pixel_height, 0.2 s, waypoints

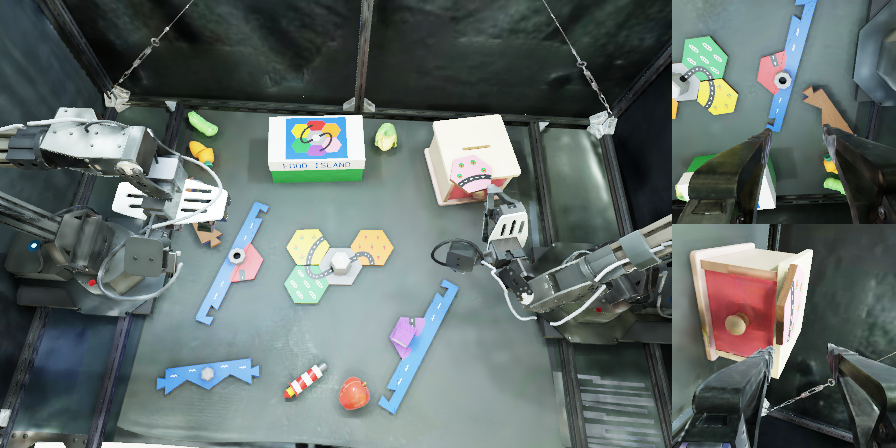R 301 746 392, -13 28 95, -14 -96 26, 40. L -214 640 284, 0 100 0, -100 0 8, 40. Camera 890, 1 91 41, 100 -1 0

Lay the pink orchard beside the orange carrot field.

R490199139506496502501 L194226250500500500501
